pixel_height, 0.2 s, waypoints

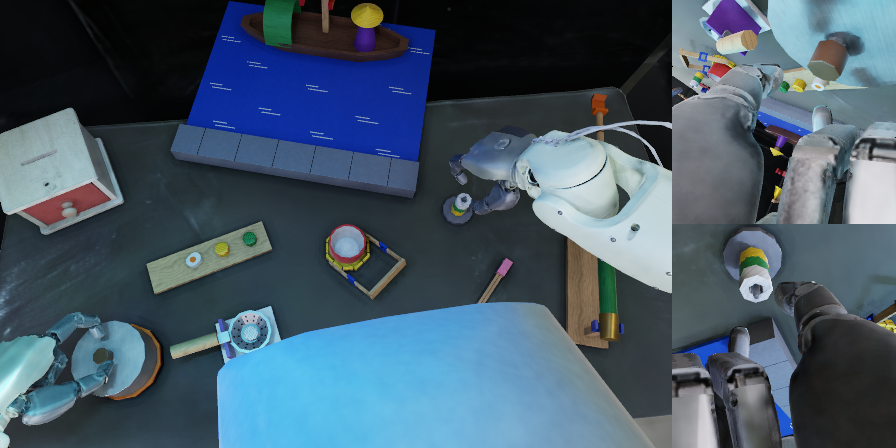R 222 704 330, 0 100 0, 29 0 -96, 34, tips -44 -74 199, -40 -115 198, -20 -77 98, -1 -80 91, 17 -86 81. L -327 673 71, 45 87 22, -44 0 90, 35, tips -48 76 197, -46 120 197, -20 75 101, 0 78 94, 18 84 83. Camera 791, 0 93 36, 100 0 0

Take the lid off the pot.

R471191087499500499502t500499500i500501500 L092357118500499500503t500501500i500499500
